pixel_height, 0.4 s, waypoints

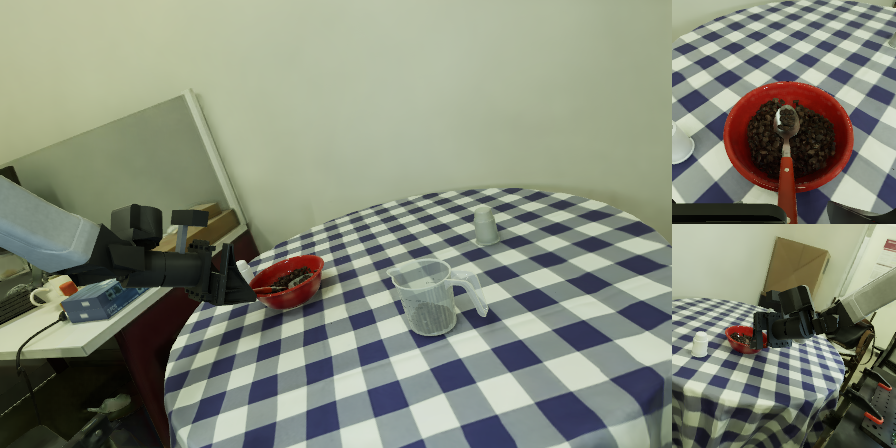R -267 261 573, 58 52 62, 73 0 -68, 74. Camera 334, -9 30 95, 96 29 0

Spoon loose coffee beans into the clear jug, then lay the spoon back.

R240295071499500500441
